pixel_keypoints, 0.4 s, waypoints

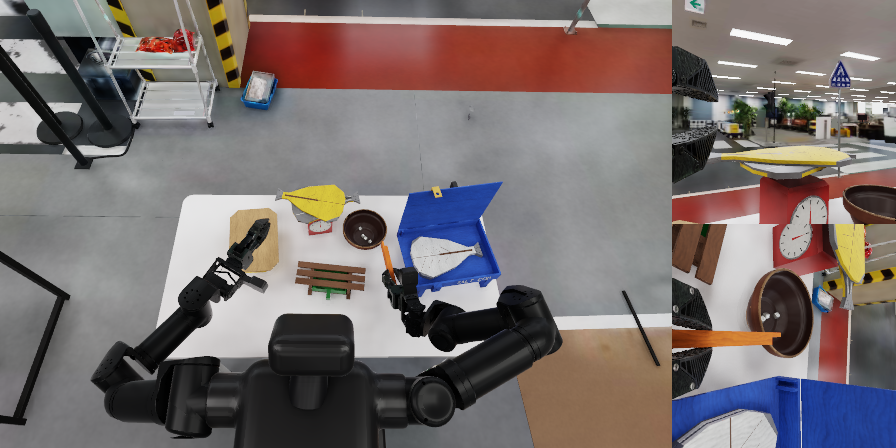R 186 160 1353, -14 -43 89, 99 -13 10, 16. L -225 -5 1304, 50 -75 43, -2 49 87, 25. Camera 1374, 2 -49 -87

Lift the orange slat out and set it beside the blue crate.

R560607542548578540553577539 L409541500432504503430491497
